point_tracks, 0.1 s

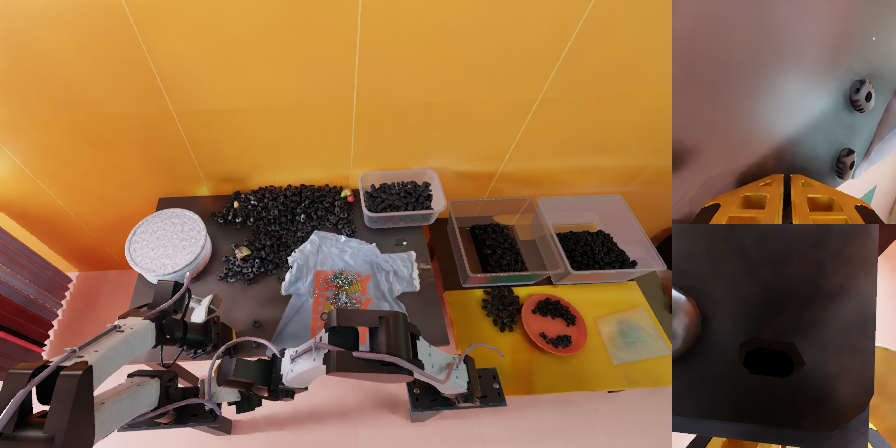R -246 392 847, -64 45 62, -21 -88 42, 5. L -251 278 865, 61 35 71, 77 -47 -43, 3. Camera 885, 0 -56 -83
0: (256.5, 382.7, 0.772)
1: (231.1, 398.0, 0.841)
2: (230.1, 386.4, 0.852)
10: (185.0, 334.3, 0.779)
11: (233.7, 339.2, 0.860)
12: (227.5, 342.3, 0.870)

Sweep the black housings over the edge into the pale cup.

0: (256.5, 382.7, 0.772)
1: (231.1, 396.8, 0.842)
2: (230.3, 387.6, 0.851)
10: (188.3, 341.6, 0.777)
11: (237.3, 351.6, 0.848)
12: (231.2, 353.5, 0.860)
